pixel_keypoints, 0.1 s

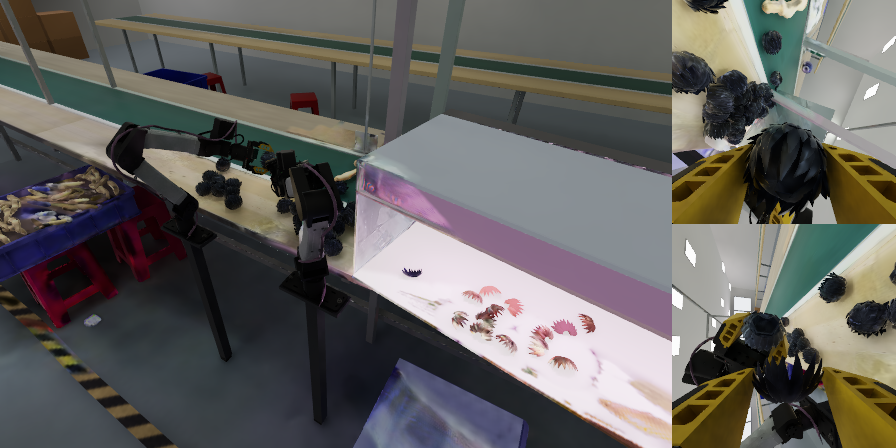R -210 -170 1263, -40 -27 87, 29 87 40, 65. L -246 -233 1330, 94 22 26, 26 -95 -15, 62. Camera 825, 0 -80 -60

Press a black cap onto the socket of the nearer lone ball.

R451434498438406495445436496 L402393495437391493433420493
